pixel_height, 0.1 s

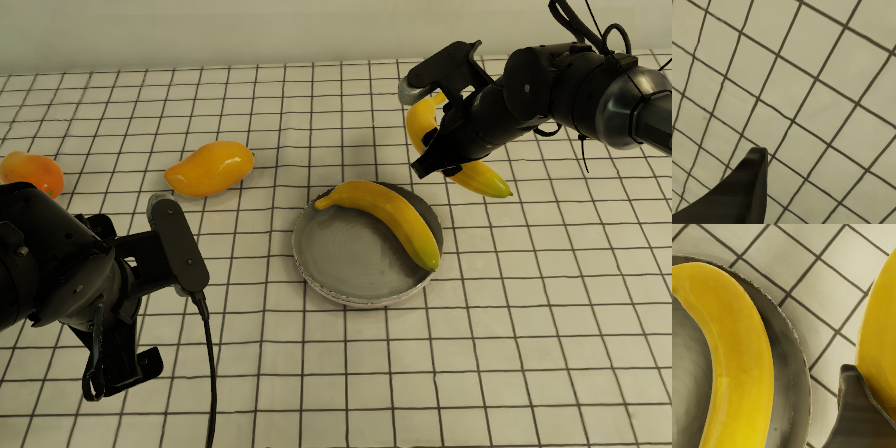R 109 480 487, -26 84 48, 79 -10 60, 34. L -221 456 263, -18 92 36, 39 40 -83, 99. Camera 579, -3 78 62, 100 4 0

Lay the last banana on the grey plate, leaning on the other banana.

R411169096503485498466 L119311123500500500501
